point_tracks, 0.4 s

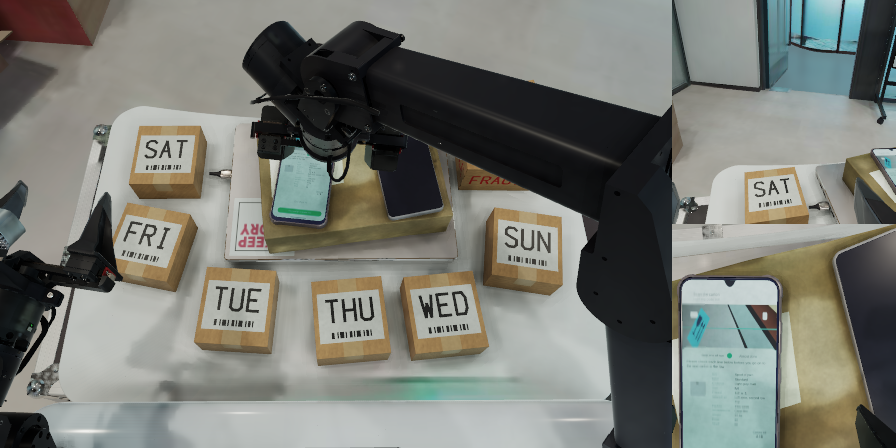R -8 -93 662, 0 4 100, 99 10 0, 88. L -274 -22 527, 17 -87 45, 98 12 -13, 88. Camera 704, 0 -42 -91
0: (328.7, 128.4, 0.542)
1: (286.7, 144.9, 0.662)
2: (372.6, 153.9, 0.662)
10: (5.2, 316.6, 0.472)
11: (110.4, 207.8, 0.520)
12: (11.2, 195.1, 0.534)

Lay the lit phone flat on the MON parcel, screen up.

0: (297.8, 105.5, 0.559)
1: (263.4, 146.0, 0.677)
2: (347.4, 154.6, 0.673)
